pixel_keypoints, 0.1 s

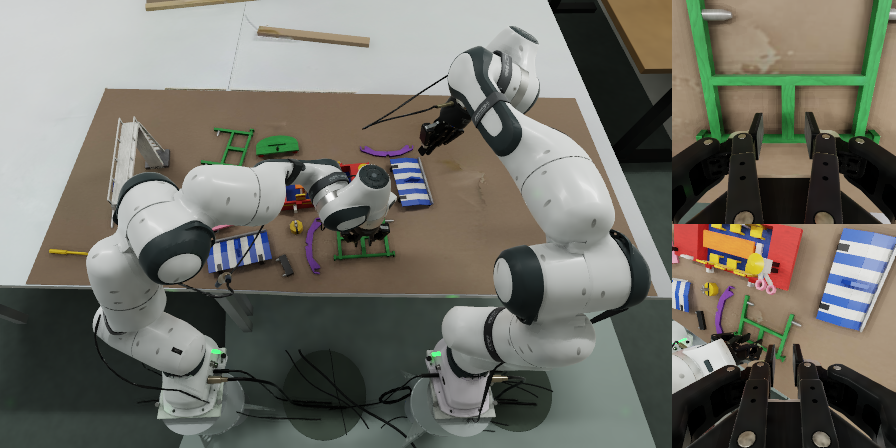R 236 -194 1056, -40 53 75, 84 -12 53, 19. L 80 55 1196, -2 47 88, 100 -6 5, 39. Camera 1126, 2 -46 -89

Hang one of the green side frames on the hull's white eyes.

R617340500585390502593390498 L531500500535527500519528500
